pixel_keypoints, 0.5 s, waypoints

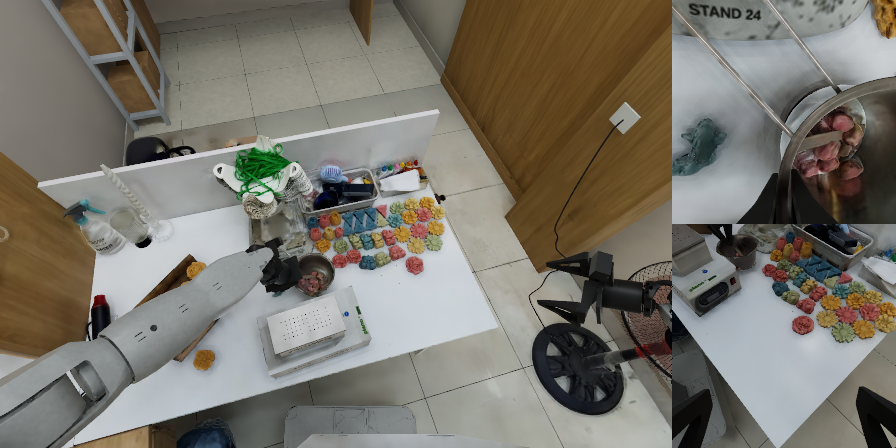R 443 124 691, -73 -6 68, 47 -77 44, 89. L -117 160 940, 28 35 90, 91 -39 -13, 8. Base. Head 0 60. Camera 952, 0 -50 -87

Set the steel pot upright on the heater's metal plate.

R787607500706621502716559498 L441567493463579494457583494 B500500500
